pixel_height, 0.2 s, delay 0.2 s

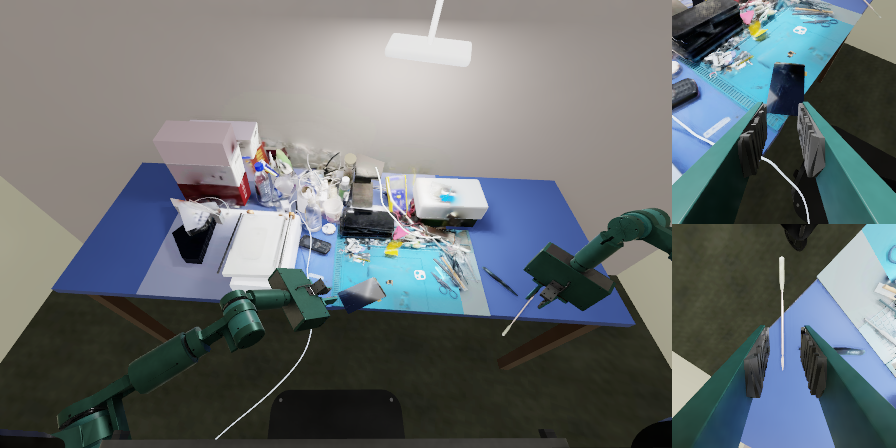R 549 757 327, -9 99 -7, -66 0 75, 26. L -20 748 336, 60 71 36, 52 -1 -85, 26. Base. Camera 857, 0 79 62, 100 0 0

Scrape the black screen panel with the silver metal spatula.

R531304052507500492496 L337294081500500499474 B500500500
